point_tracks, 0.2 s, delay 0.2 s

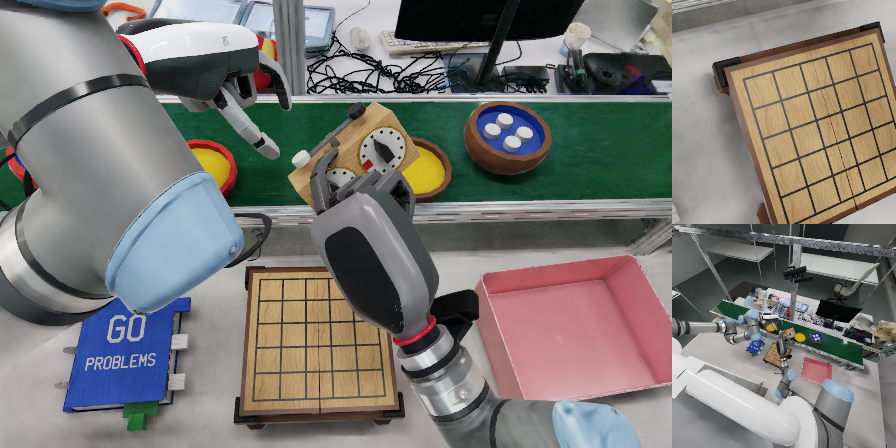R 28 -58 571, -16 -55 82, -58 -62 -53, 81, tips -31 83 209, -28 178 208, -24 122 123, -45 121 109, -64 116 91. L -80 -127 560, 73 45 52, 8 -81 58, 75, tips 37 86 203, 32 175 204, 26 121 120, 47 120 105, 66 113 87. Camera 623, 5 -53 -85
0: (379.3, 231.0, 0.472)
1: (377.6, 204.8, 0.597)
2: (335.4, 153.1, 0.544)
3: (-0.031, 0.083, 0.209)
4: (-0.028, 0.178, 0.208)
5: (-0.024, 0.122, 0.123)
6: (-0.045, 0.121, 0.109)
7: (-0.064, 0.116, 0.091)
10: (191.0, 67.2, 0.497)
11: (280.0, 102.5, 0.587)
12: (267.9, 152.1, 0.532)
13: (0.037, 0.086, 0.203)
14: (0.032, 0.175, 0.204)
15: (0.026, 0.121, 0.120)
16: (0.047, 0.120, 0.105)
17: (0.066, 0.113, 0.087)

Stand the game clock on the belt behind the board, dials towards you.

0: (379.1, 231.1, 0.472)
1: (368.0, 193.3, 0.585)
2: (346.1, 166.5, 0.557)
10: (212.0, 52.4, 0.484)
11: (290.4, 102.3, 0.585)
12: (307.3, 122.2, 0.498)
